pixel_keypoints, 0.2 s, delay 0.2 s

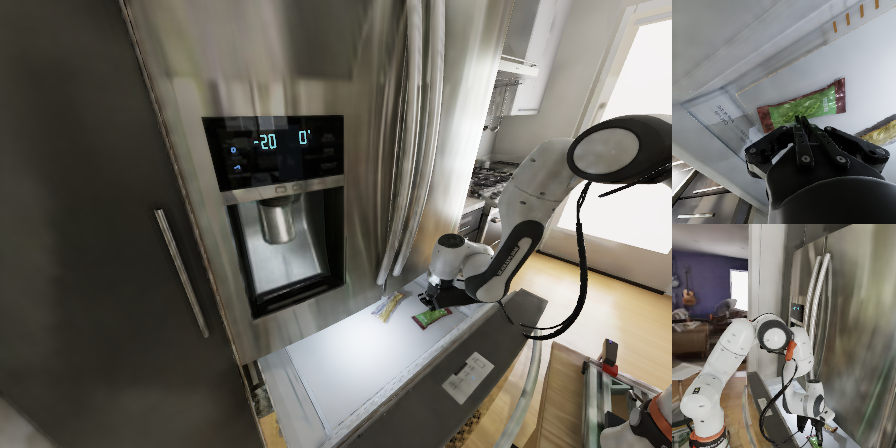R 375 324 866, 9 80 60, -99 14 -4, 3. Camera 514, -3 -91 -41

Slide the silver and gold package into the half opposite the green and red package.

R604588430603606464590617449
